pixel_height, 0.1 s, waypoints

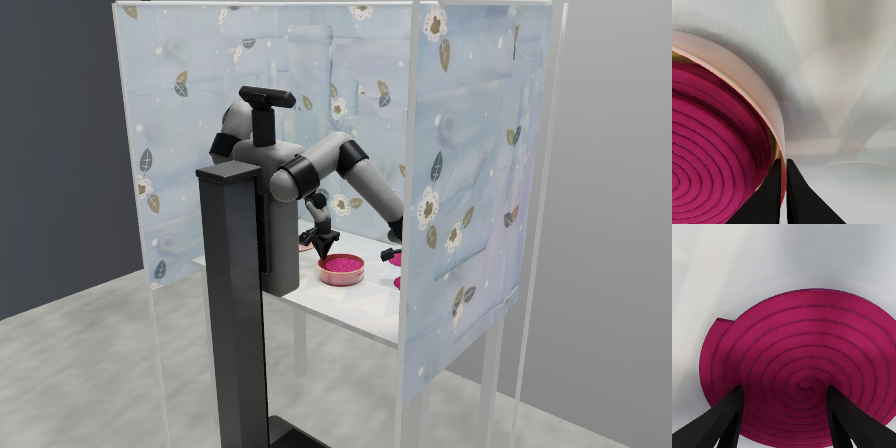R 252 836 1744, 0 100 -1, 10 1 99, 51. L -43 795 1853, 1 100 0, -76 1 65, 3. Camera 852, 0 34 94, 100 0 0

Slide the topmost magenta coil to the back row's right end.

R417282016500500499501 L324257057500501501497
